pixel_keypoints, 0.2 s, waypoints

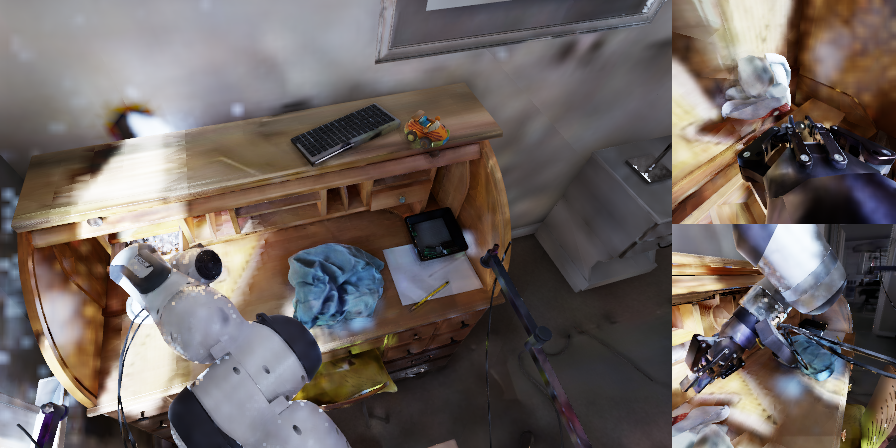R -514 145 1077, -70 17 69, -71 -25 -66, 22. Camera 1334, 1 -60 -80

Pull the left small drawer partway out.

R335578486322583481315582495
